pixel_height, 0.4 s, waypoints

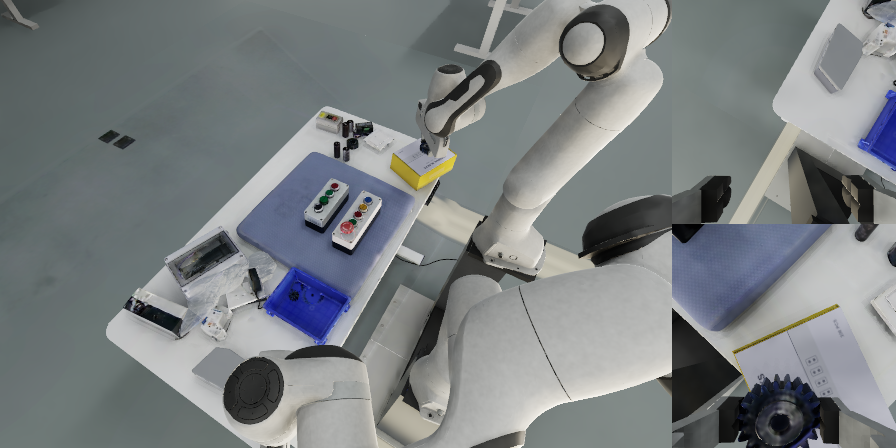R 308 845 922, -3 100 -2, -19 2 98, 48. L -93 712 80, 0 100 0, 1 0 100, 75. Camera 995, 0 82 58, 100 0 0

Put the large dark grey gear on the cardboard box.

R433143106502499498494 L284422283500500500503
